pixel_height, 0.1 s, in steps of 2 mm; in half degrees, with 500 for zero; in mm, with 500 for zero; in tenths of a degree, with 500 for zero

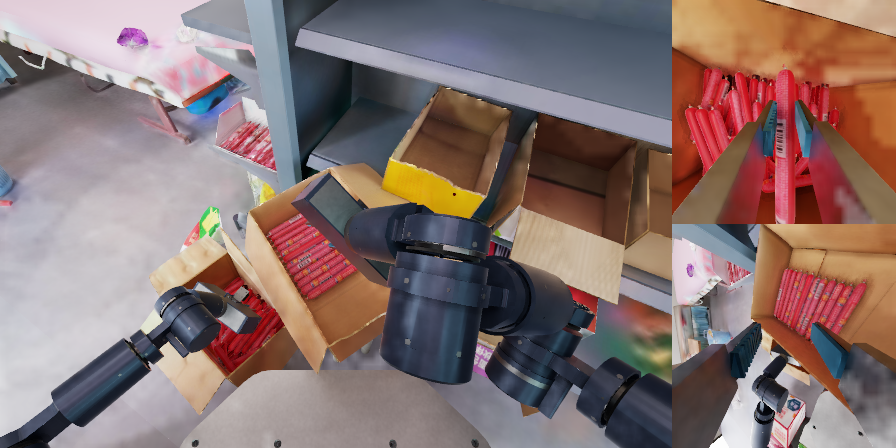R -21 431 305, -34 76 55, 68 60 -41, 47. L -238 842 337, 21 92 32, 84 0 -54, 16. Base. Camera 1063, 0 80 60, 100 0 0

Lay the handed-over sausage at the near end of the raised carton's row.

R317227321516487504499 L241304137500500499484 B500500500
